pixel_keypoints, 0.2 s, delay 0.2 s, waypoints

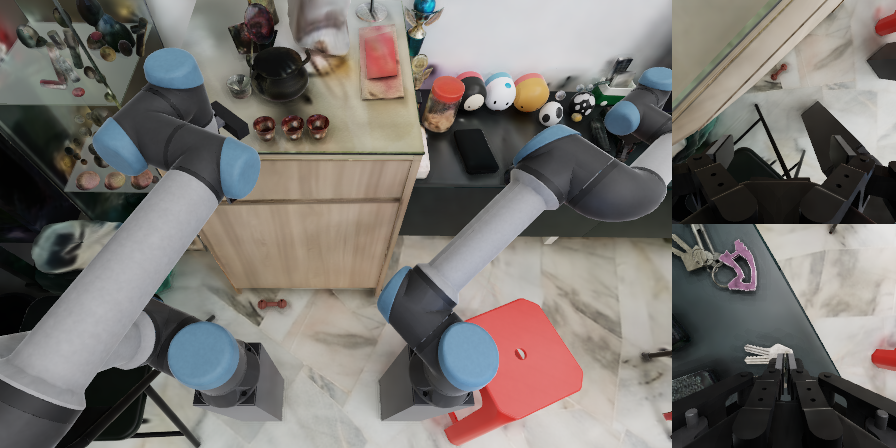R 878 -196 1190, 20 60 77, -49 74 -45, 3. L -250 -78 808, -3 53 85, 74 58 -34, 85. Camera 1104, 2 -51 -86

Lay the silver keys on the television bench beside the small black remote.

R790368514776411511774414515
